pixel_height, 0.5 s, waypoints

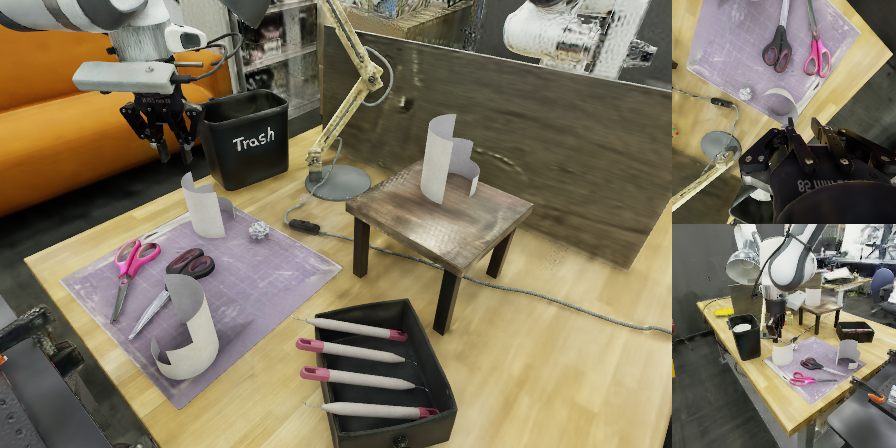R -286 336 642, 0 100 0, -99 0 12, 36. Camera 486, 0 61 79, 100 1 0

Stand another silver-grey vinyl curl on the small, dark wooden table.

R185183089500502500499
